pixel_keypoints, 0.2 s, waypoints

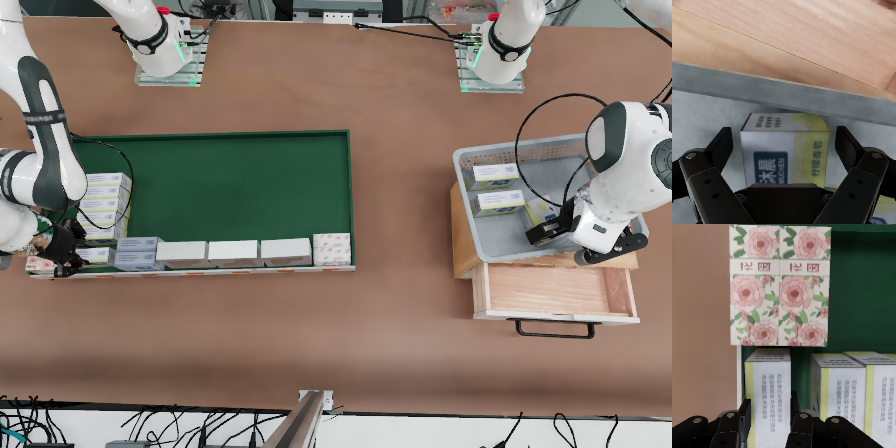R -609 77 973, -3 30 95, -4 -95 29, 33. L 468 23 878, 1 31 95, -95 29 -9, 88. Camera 1071, 0 -32 -95

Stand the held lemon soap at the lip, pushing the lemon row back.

R221530498253556503254544493 L742488500688527500734504500
